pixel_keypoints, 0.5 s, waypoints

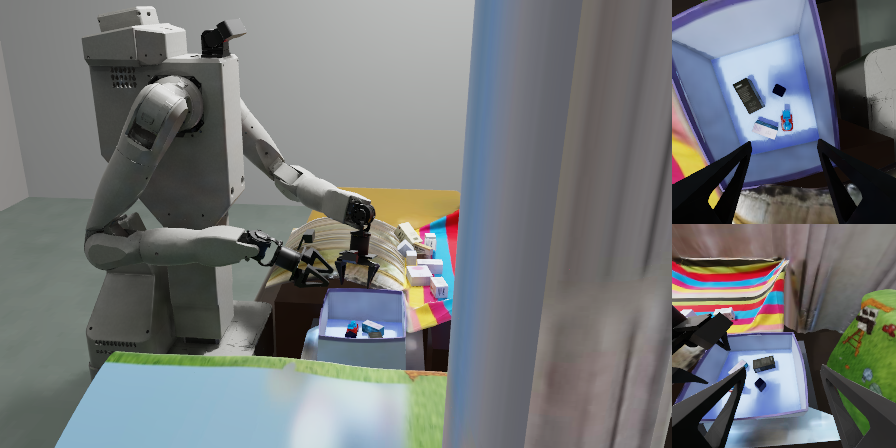R -25 143 1660, 92 40 2, -13 34 -93, 89. L 58 178 1826, -11 99 10, -95 -13 29, 79. Camera 866, 0 -94 -34

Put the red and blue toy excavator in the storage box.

R451552500 L524528502503583503537591502
